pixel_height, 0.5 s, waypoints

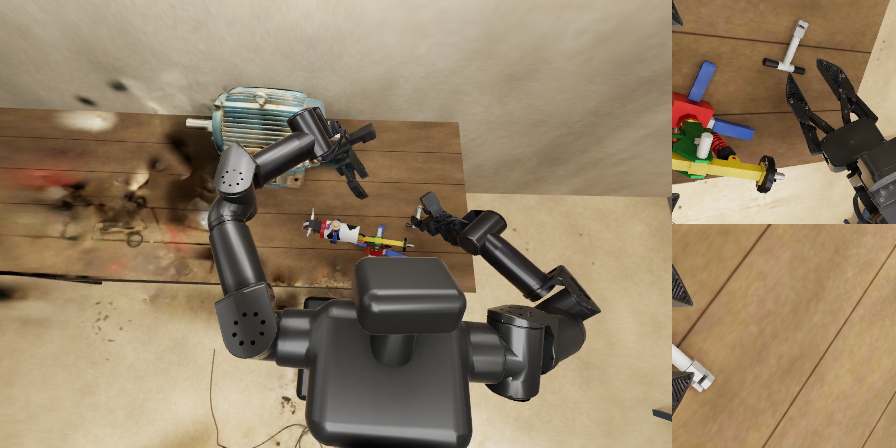R 329 1079 359, -15 86 49, 83 -16 54, 46. L 108 913 392, 56 72 -42, -8 -46 -88, 103. Camera 1179, 0 96 29, 100 0 0

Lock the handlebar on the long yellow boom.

R421214078503561513501 L367190266500500500500
